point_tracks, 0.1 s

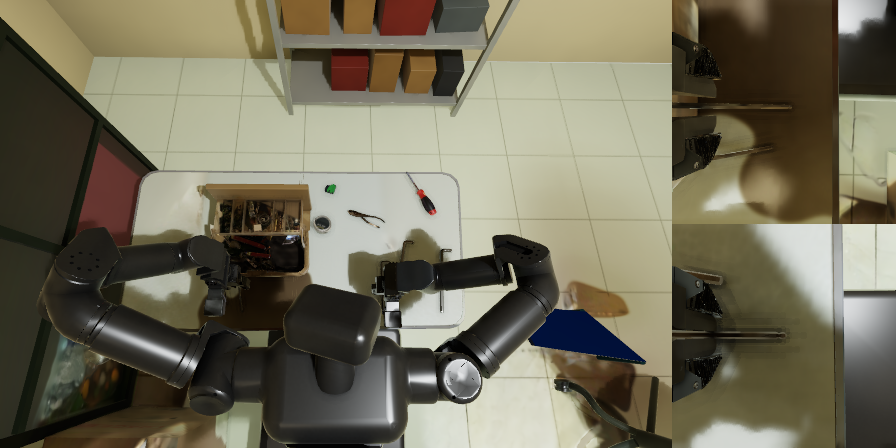R 163 235 1188, 0 32 95, -100 -1 0, 7. L -326 206 1128, 0 40 92, -100 1 -1, 17. Camera 1223, 1 -32 -95
0: (387.7, 286.2, 1.074)
1: (386.6, 291.2, 1.188)
2: (378.9, 291.1, 1.188)
10: (227.2, 276.6, 1.018)
11: (232.1, 286.0, 1.128)
12: (243.3, 286.0, 1.128)

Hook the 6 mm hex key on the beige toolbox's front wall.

0: (388.2, 284.4, 1.039)
1: (385.2, 289.1, 1.154)
2: (379.4, 289.0, 1.154)
10: (224.7, 273.0, 0.982)
11: (230.7, 283.3, 1.092)
12: (242.3, 283.3, 1.091)
